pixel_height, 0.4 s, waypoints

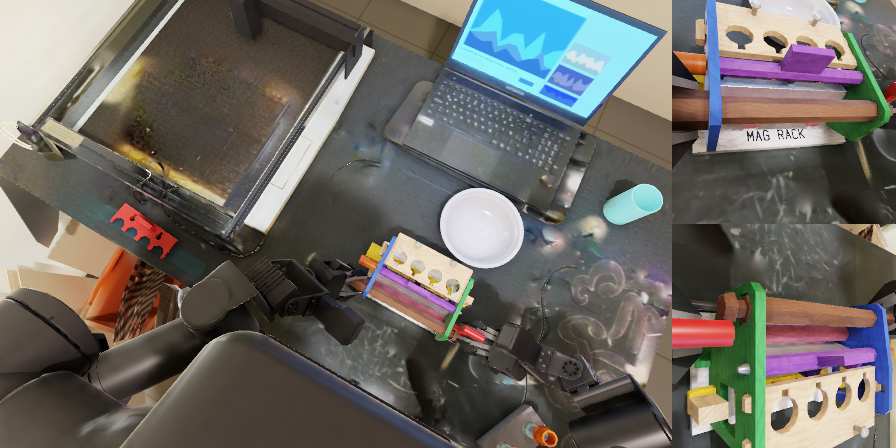R 255 842 16, -60 73 34, 48 -1 87, 18. L 36 806 115, 63 76 16, -42 51 -75, 31. Camera 899, 0 96 28, 100 0 0

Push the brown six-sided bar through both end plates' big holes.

R465334057500500500516 L355281093500500500469
